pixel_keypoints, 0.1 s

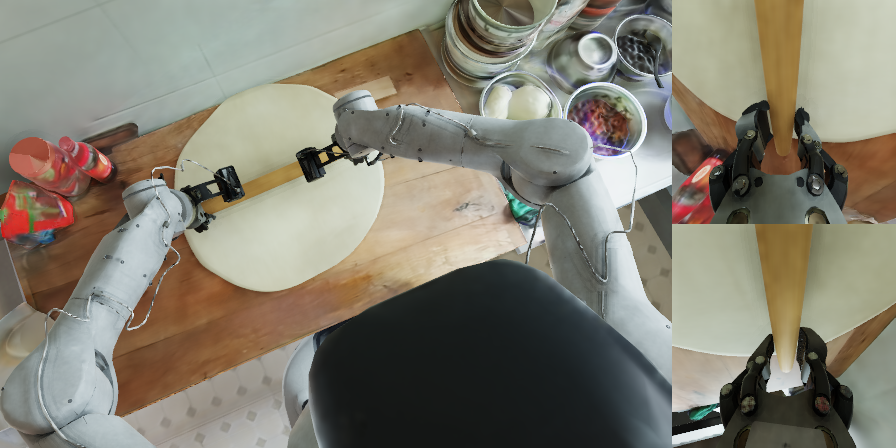R 26 -176 1039, -8 1 100, -40 -91 -2, 32. L -293 -34 1013, 8 -6 99, 40 92 3, 32. Camera 1023, 0 -19 -98

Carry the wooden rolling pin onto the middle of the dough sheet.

R518374512518410511505366510 L351481511378500510365454509
